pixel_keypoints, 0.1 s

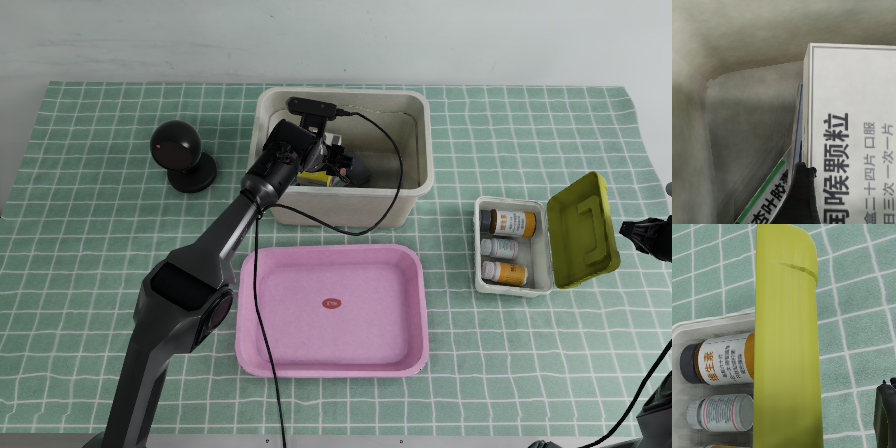R 477 8 789, -21 -22 95, 94 23 26, 0. L -33 -124 916, 13 -5 99, 97 21 -12, 52. Camera 862, 0 -46 -89

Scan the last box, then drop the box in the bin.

L469394501497410502464400500
